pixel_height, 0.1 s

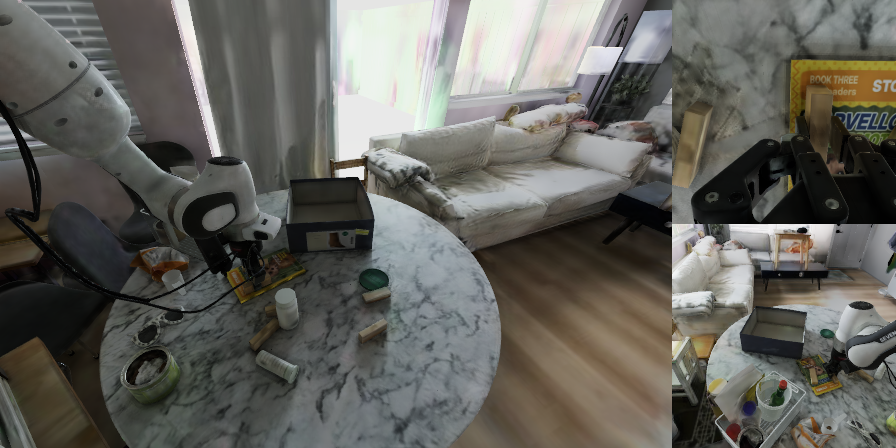R -218 552 522, 0 100 -1, -58 0 81, 24. Camera 582, 0 57 82, 100 0 0

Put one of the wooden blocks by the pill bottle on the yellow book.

R255281033500500500517
